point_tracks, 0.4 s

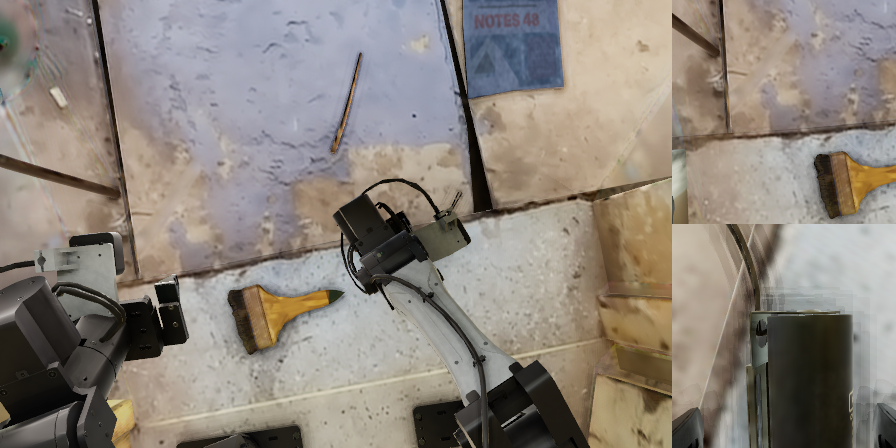R 122 44 933, 30 -8 95, 50 86 -9, 74. L -231 74 640, -5 -40 92, 99 -13 0, 98. Camera 963, -1 -10 -99
0: (396.7, 261.4, 0.819)
1: (396.6, 225.8, 0.937)
2: (426.8, 276.4, 0.929)
10: (91.0, 356.6, 0.531)
11: (180.2, 283.9, 0.641)
12: (74.2, 297.3, 0.640)

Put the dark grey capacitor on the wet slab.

0: (396.3, 263.8, 0.838)
1: (396.6, 230.1, 0.957)
2: (426.9, 279.5, 0.946)
10: (91.0, 356.6, 0.530)
11: (180.2, 283.8, 0.640)
12: (74.2, 297.3, 0.640)
